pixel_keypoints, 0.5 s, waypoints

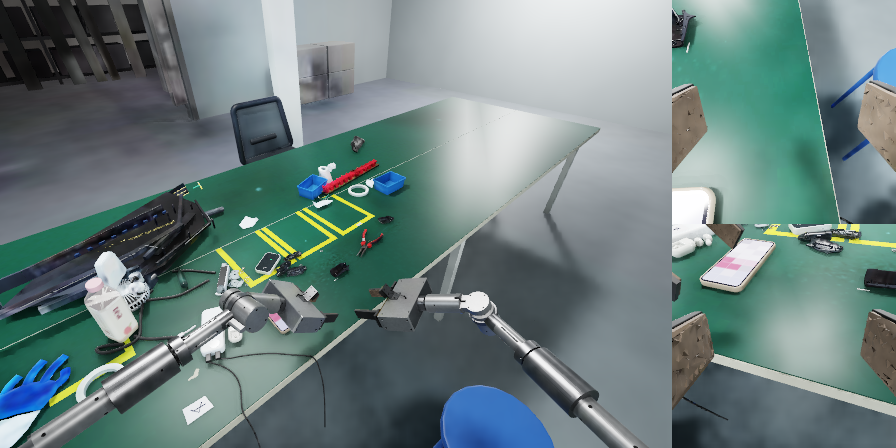R 87 219 886, -75 16 65, 50 -50 70, 78. L -36 229 878, 59 24 77, 63 46 -63, 78. Base. Camera 798, -1 -81 -58

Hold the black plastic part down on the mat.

R570618500523636500539601500 L457621500 B523509492
